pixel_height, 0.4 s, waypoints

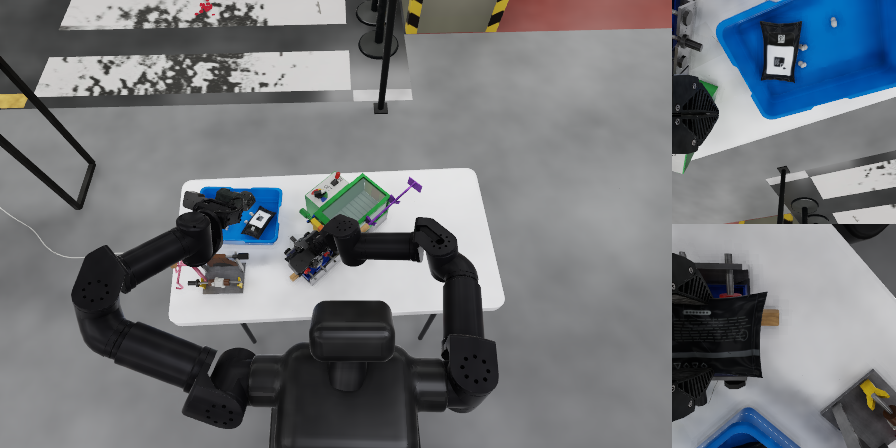R -118 1270 553, -30 94 15, -67 -32 67, 56. L -283 1072 662, 22 79 57, 28 -62 74, 0. Camera 1377, -1 88 47, 100 1 0

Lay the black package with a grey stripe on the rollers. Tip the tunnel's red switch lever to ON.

R306258090500500500474 L250200305500500500500
